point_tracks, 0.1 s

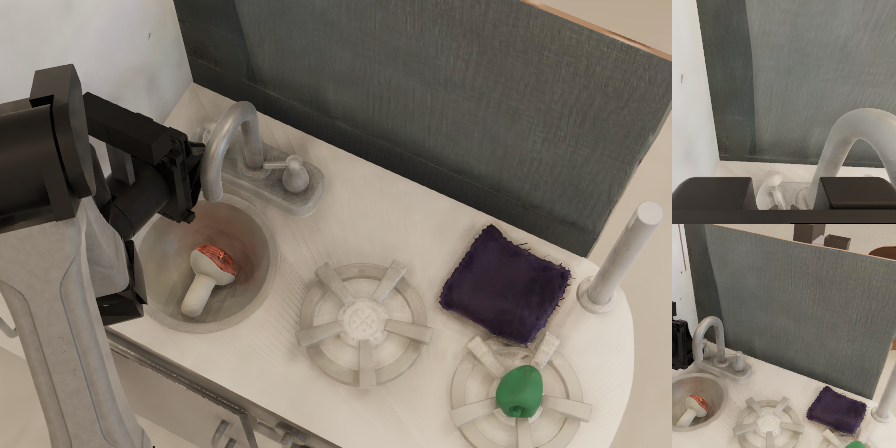R -138 -70 1037, 50 -65 57, 86 39 -31, 11. Camera 971, 0 -42 -91
0: (131.9, 231.4, 0.968)
1: (191.2, 151.1, 1.042)
2: (215.5, 162.0, 1.032)

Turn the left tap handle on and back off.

0: (132.8, 231.6, 0.968)
1: (192.6, 152.1, 1.043)
2: (217.6, 163.6, 1.032)
